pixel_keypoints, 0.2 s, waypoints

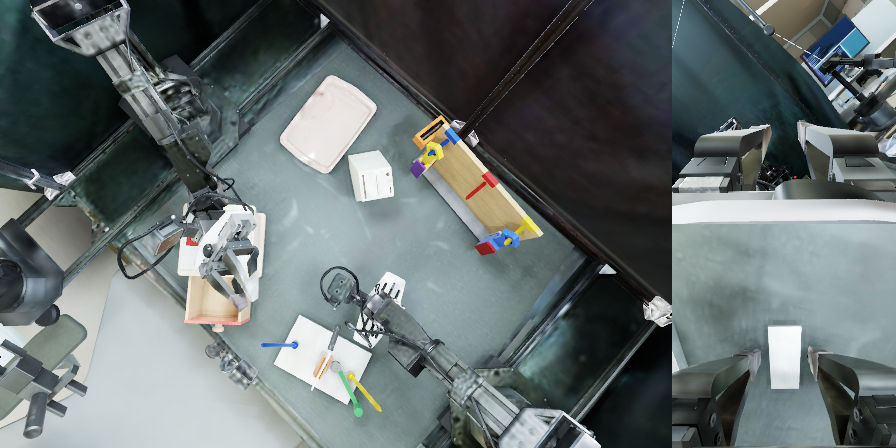R 92 189 853, -1 14 99, 48 -87 13, 41. L -131 111 556, 40 81 -43, -54 58 60, 24. Camera 885, 0 -14 -99

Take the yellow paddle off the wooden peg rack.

R547632496533645496548605497 L390512499405623501418600497
